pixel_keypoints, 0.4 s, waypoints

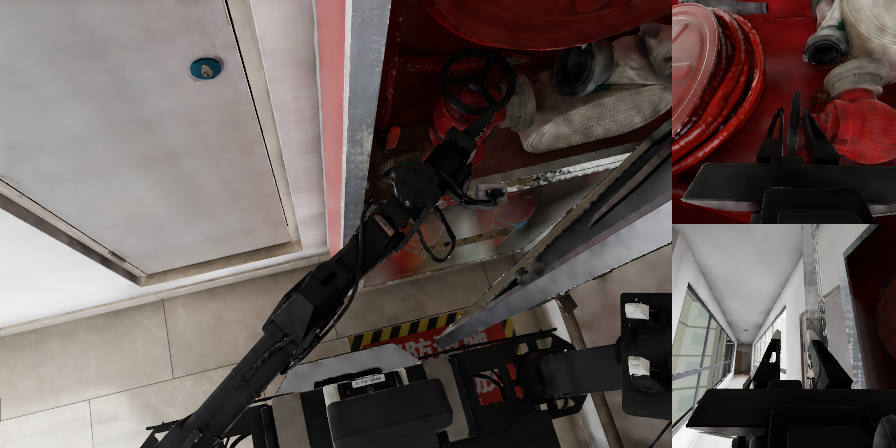R 238 90 408, -60 -34 -72, 16 -94 31, 31. L 230 -161 784, 67 -74 5, 12 18 98, 22. Camera 862, 0 -32 -95

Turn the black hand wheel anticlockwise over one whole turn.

R821703500799722498798617502 L584427500634346491636336512
